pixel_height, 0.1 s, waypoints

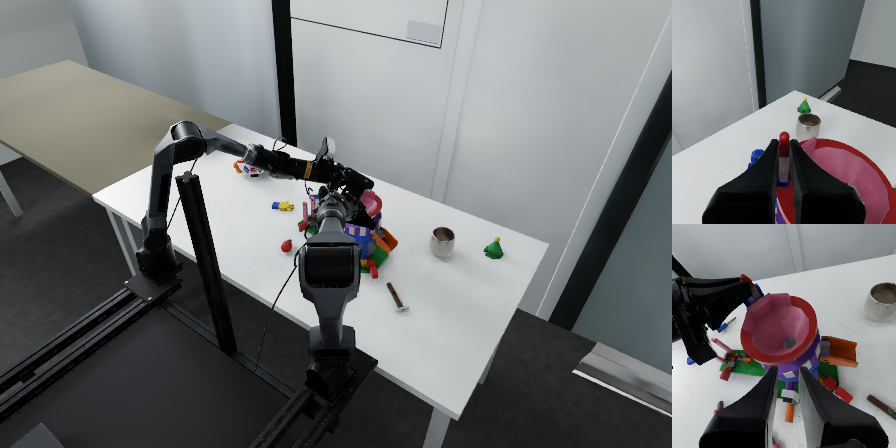R 52 709 925, 27 60 75, 81 28 -51, 16. L 60 714 1078, 96 25 8, 9 -2 -100, 8. Camera 948, 0 63 77, 100 -1 0

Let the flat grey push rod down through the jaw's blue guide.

R355210238500500500501 L355181226500501501492
